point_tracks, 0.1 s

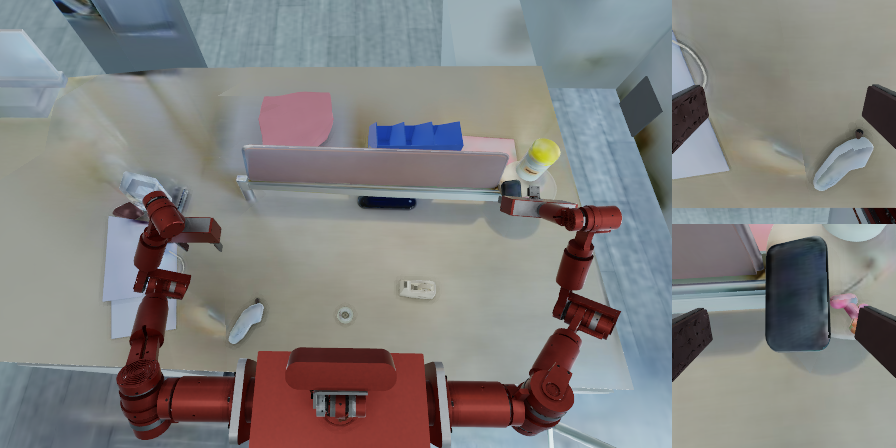R 541 -69 1118, 6 -20 98, 100 8 -4, 86. L -391 68 1100, 2 39 92, 100 1 -3, 94. Camera 1213, -1 -41 -91
0: (535.2, 207.1, 1.000)
1: (498.7, 199.5, 1.120)
2: (534.8, 202.3, 1.116)
10: (187.4, 231.9, 0.990)
11: (222.3, 247.3, 1.099)
12: (184.0, 246.9, 1.102)

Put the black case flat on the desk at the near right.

0: (536.0, 206.9, 1.001)
1: (499.6, 199.4, 1.120)
2: (535.3, 202.3, 1.116)
10: (187.7, 231.3, 0.990)
11: (222.6, 246.7, 1.099)
12: (184.3, 246.3, 1.102)
